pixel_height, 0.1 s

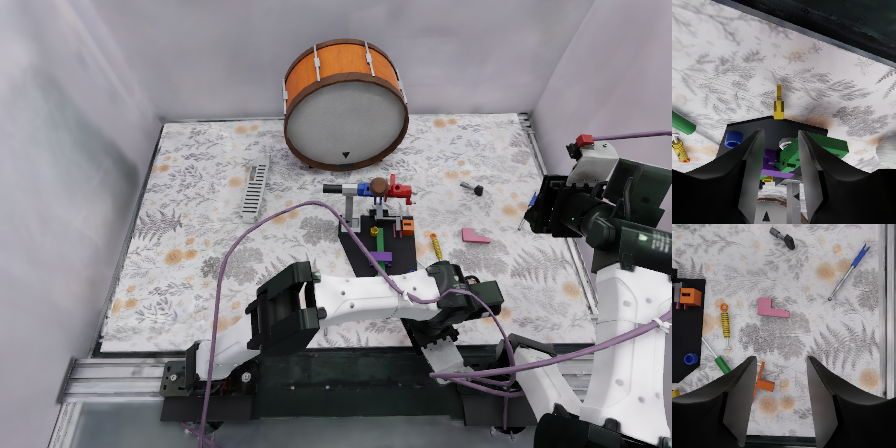R 370 599 374, -4 62 78, 100 5 1, 39. L 142 785 239, -1 100 3, -93 0 -37, 28. Camera 853, -2 86 51, 100 2 0

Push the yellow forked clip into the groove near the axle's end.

R547206264507500495501 L410314065504503503499
